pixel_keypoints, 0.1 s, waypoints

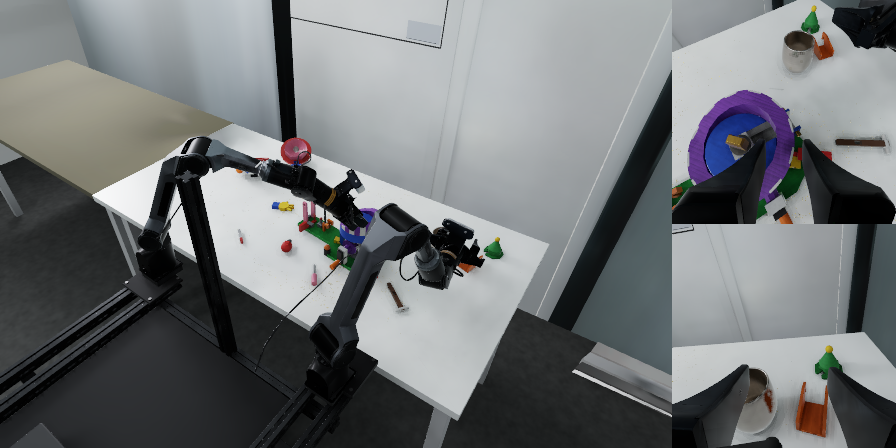R 346 36 1235, 51 -40 76, 83 46 -32, 65. L 68 -14 1245, 67 41 62, 31 60 -73, 31. Camera 948, 1 -77 -63

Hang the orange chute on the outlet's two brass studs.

R610562517610527521640550514 L495463501526500502522486497
